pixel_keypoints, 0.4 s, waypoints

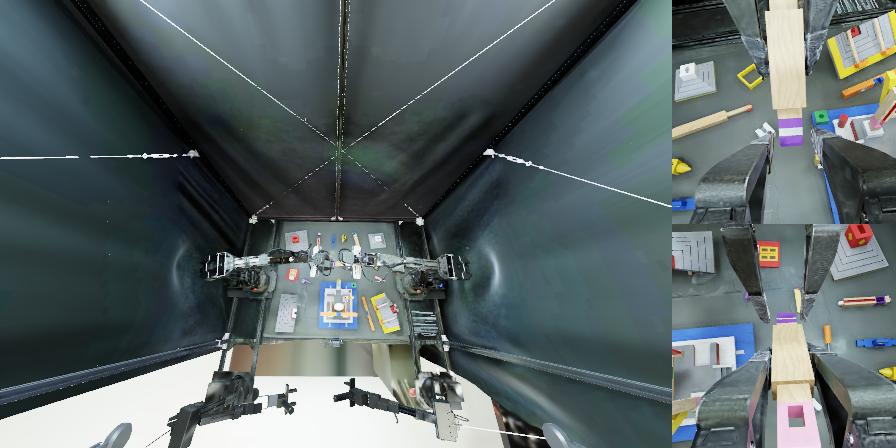R 29 200 954, -73 21 65, 8 -92 38, 23. L -22 210 985, 86 27 44, -9 92 -38, 28. Camera 1234, 1 -43 -90

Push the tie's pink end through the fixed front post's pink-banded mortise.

R526554502506562501507554499 L470552480490567478492548484
